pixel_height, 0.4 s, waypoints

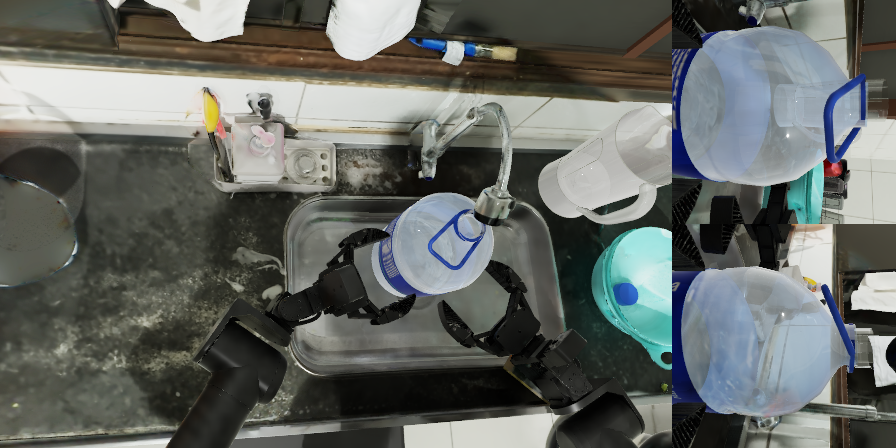R 372 786 127, -66 13 74, 75 -1 67, 105. L 277 792 148, 90 22 38, 39 1 -92, 105. Camera 865, 18 95 26, 98 -19 0

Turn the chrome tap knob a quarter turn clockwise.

R467286086500501500500 L394266084500499499500
